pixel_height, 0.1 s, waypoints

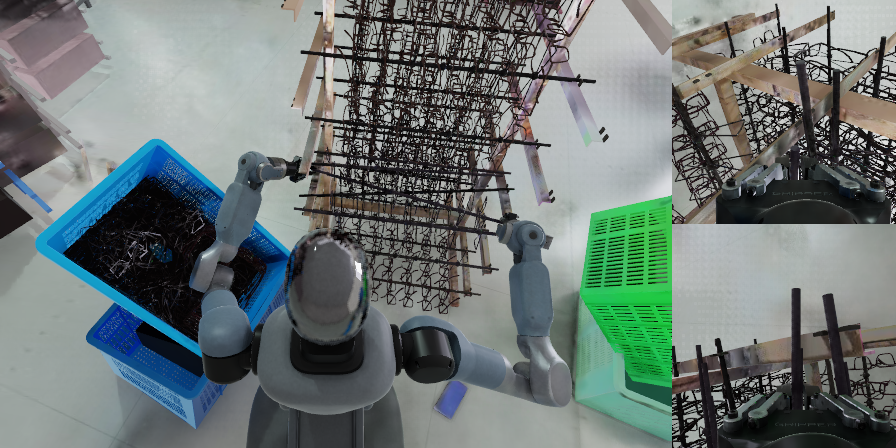R 596 984 694, 24 70 68, -24 72 -65, 13. L -60 970 913, 59 60 54, 23 -76 61, 13. Camera 1676, 2 82 57, 100 -2 0

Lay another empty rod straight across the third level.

R501220702505500498487 L314169713505500498487
